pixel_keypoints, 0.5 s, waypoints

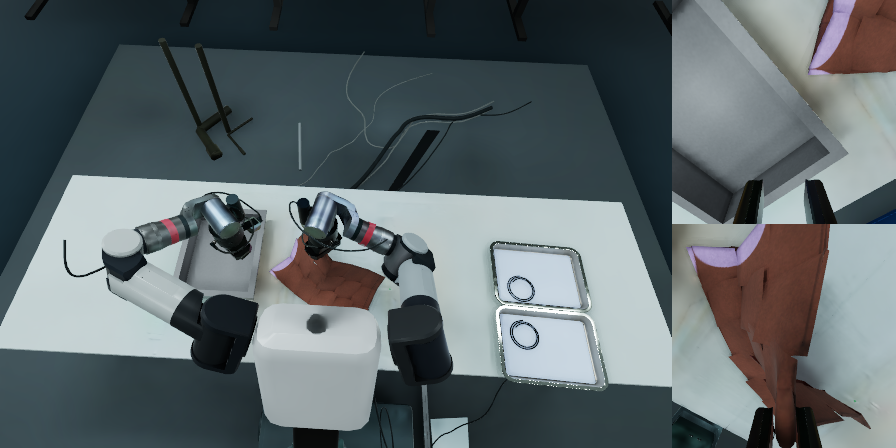R -41 93 1226, -1 49 87, 80 -52 30, 12. L -327 93 1237, -1 47 88, 73 60 -32, 25. Camera 1343, 1 -47 -88

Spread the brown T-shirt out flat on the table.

R472515414471544424477540420 L395518500409549499398534501
